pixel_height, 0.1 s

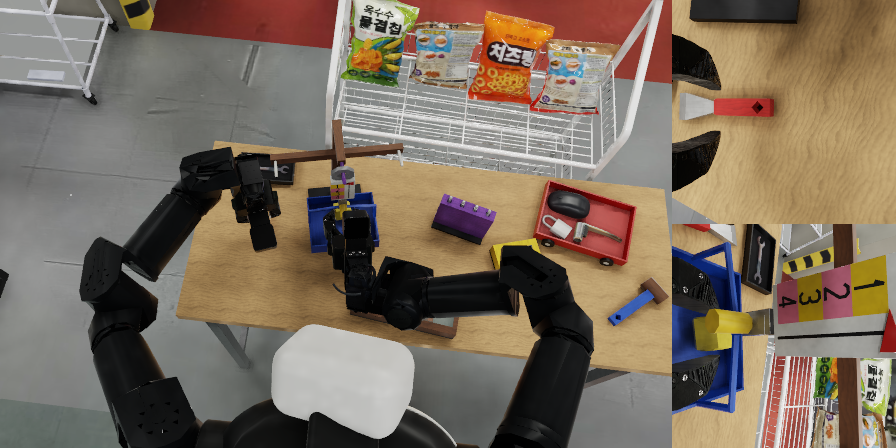R 37 1208 544, -9 52 85, 100 2 9, 42. L -156 1264 557, -3 99 14, -98 0 -22, 47. Camera 1328, 1 92 39, 100 -2 0

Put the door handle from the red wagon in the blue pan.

R346221139500499500501 L260217064500500500501
